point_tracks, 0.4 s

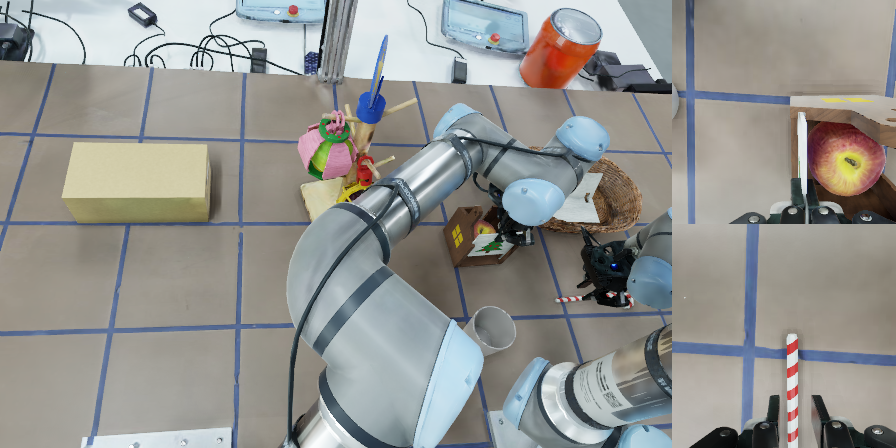R 554 148 1060, -14 50 86, -14 -87 48, 25. L 346 25 1003, -12 52 85, -16 -85 50, 3. Camera 954, 14 -50 -86
0: (621.7, 268.1, 0.958)
1: (590.3, 300.5, 1.049)
2: (582.3, 281.5, 1.071)
10: (527.1, 204.5, 0.901)
11: (499.1, 231.2, 1.009)
12: (502.8, 240.9, 0.997)

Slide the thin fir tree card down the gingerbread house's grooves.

0: (621.7, 268.1, 0.958)
1: (590.4, 300.5, 1.049)
2: (582.3, 281.2, 1.071)
10: (519.2, 213.9, 0.930)
11: (492.9, 239.7, 1.036)
12: (495.9, 247.8, 1.026)
